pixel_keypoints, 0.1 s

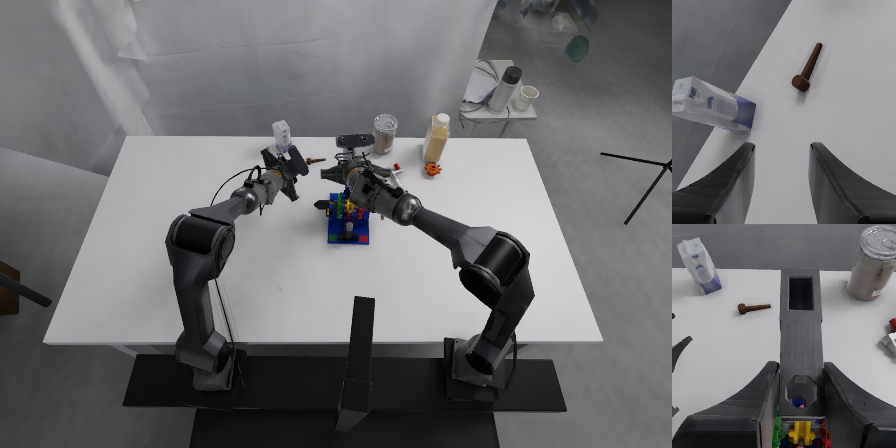R 39 -142 900, -9 -34 94, 100 -3 9, 24. L -136 -160 1049, 19 -38 90, 50 83 24, 29. Camera 927, 2 -52 -85

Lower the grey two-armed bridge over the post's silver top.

R518431508513418511520418506 L439428528457425525449410532
